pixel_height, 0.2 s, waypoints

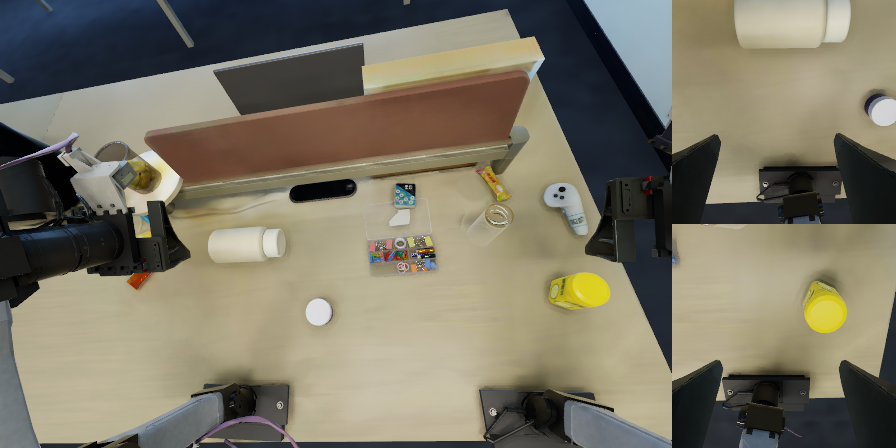R 350 427 115, -2 93 36, 100 2 -1, 87. L -364 397 126, 0 88 47, 100 0 0, 87. Camera 715, -14 92 37, 99 15 0

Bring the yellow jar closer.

R631266234476514499500
